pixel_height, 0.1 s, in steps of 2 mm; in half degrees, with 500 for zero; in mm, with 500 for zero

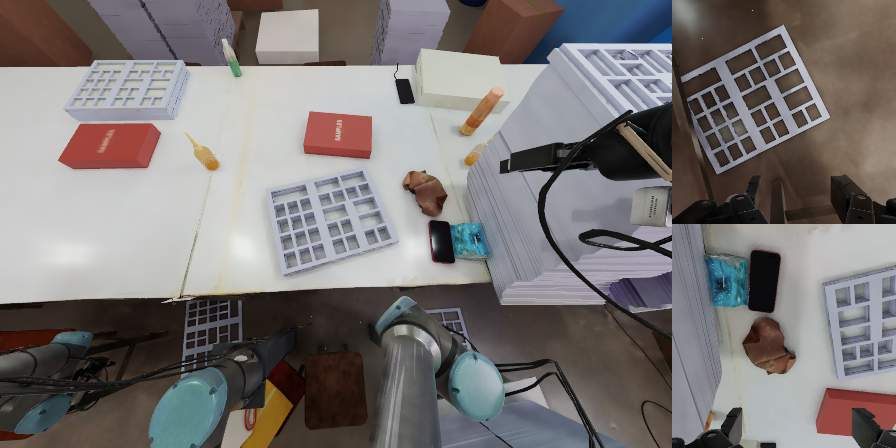R 346 276 228, 0 88 48, -100 2 -4, 87. L -861 951 -242, 1 100 0, -26 0 -96, 60. Camera 1436, 3 92 38, 100 -3 0

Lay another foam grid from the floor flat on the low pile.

R526167580500500500501 L135361181500485501499
